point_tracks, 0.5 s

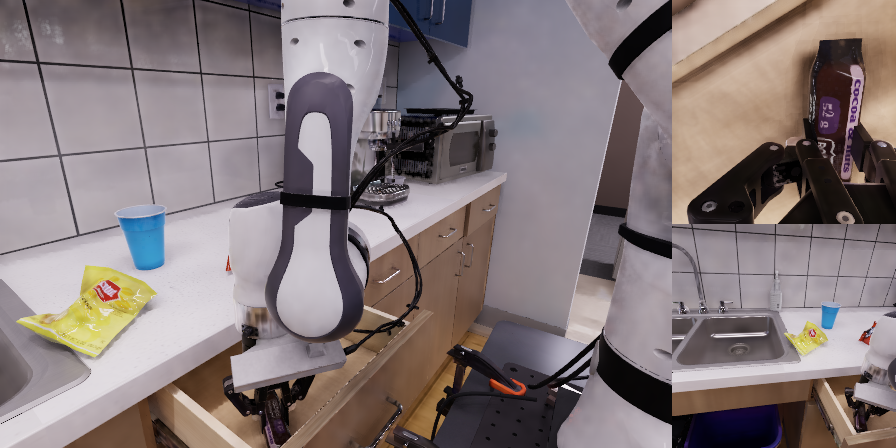R -94 295 562, 0 95 31, -93 11 -36, 29. Camera 508, 0 -95 -31
0: (270.1, 352.1, 0.525)
1: (289.8, 414.5, 0.571)
2: (257.8, 424.4, 0.553)

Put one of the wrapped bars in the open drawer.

0: (271.3, 351.0, 0.525)
1: (297.8, 411.5, 0.574)
2: (251.8, 425.6, 0.549)
